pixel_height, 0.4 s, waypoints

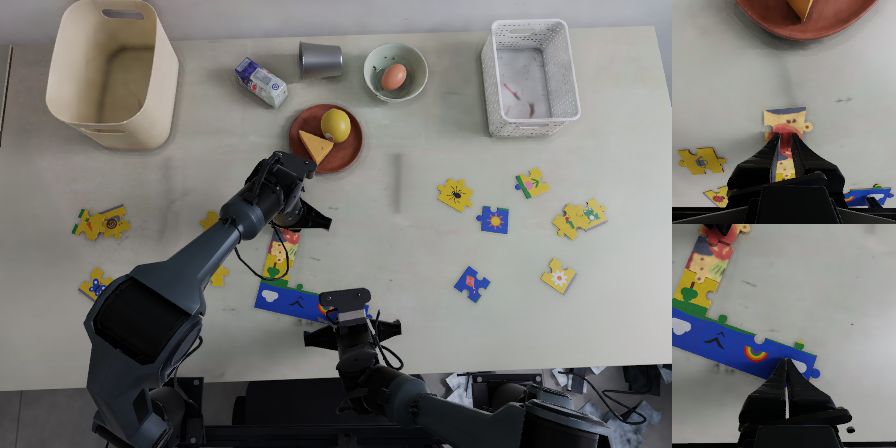R 27 819 1, -6 92 38, 99 2 12, 0. L -85 814 182, 0 100 0, 95 0 -31, 17. Camera 834, 0 98 21, 100 0 0

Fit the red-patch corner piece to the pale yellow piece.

R350316012499501498500 L289217037501501499548
